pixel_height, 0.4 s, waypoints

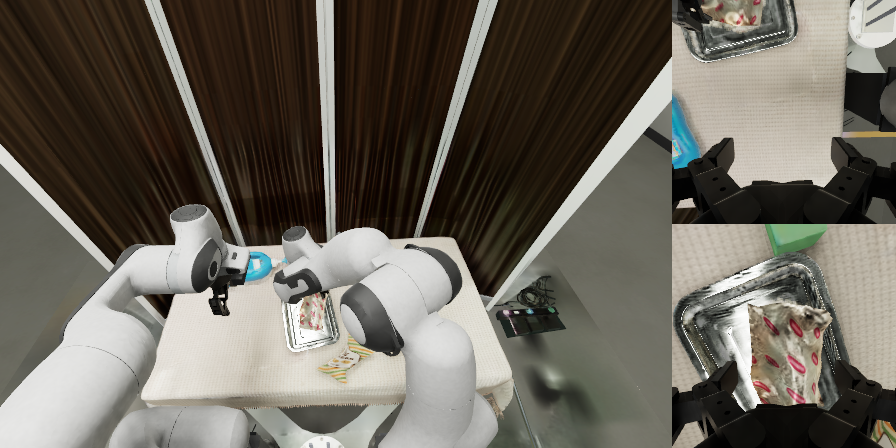R -90 967 581, 8 100 -1, 99 -8 -12, 85. L -295 758 446, 1 100 -1, 1 -1 -100, 85. Camera 1058, 0 72 70, 100 0 0

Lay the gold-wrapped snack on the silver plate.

R313303038500500499501
